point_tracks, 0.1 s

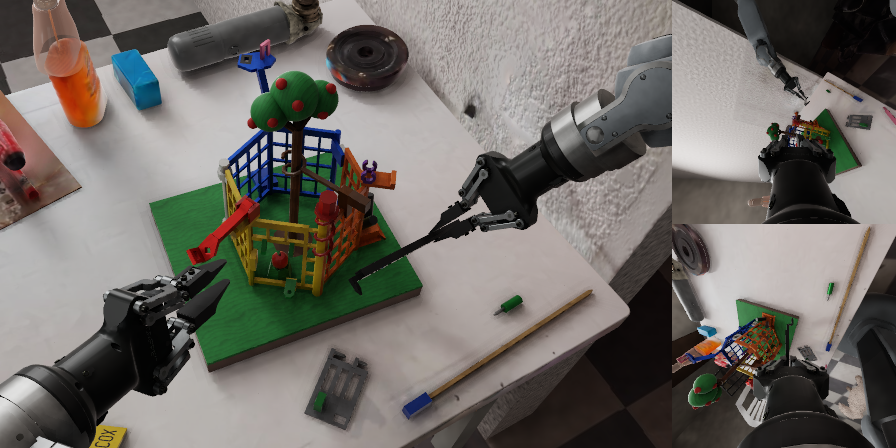R 120 11 807, -62 47 63, 50 85 -14, 8. L -102 46 605, 50 -44 75, 6 88 48, 20. Camera 845, 8 -58 -81
0: (519.1, 181.9, 0.732)
1: (431.9, 223.2, 0.809)
2: (444.5, 243.9, 0.805)
10: (120.0, 356.6, 0.515)
11: (222.8, 295.1, 0.615)
12: (216.6, 257.3, 0.596)

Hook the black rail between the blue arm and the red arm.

0: (513.2, 182.3, 0.712)
1: (420.4, 223.7, 0.784)
2: (428.6, 239.3, 0.781)
10: (109.6, 342.4, 0.516)
11: (222.1, 289.8, 0.612)
12: (214.6, 249.9, 0.595)
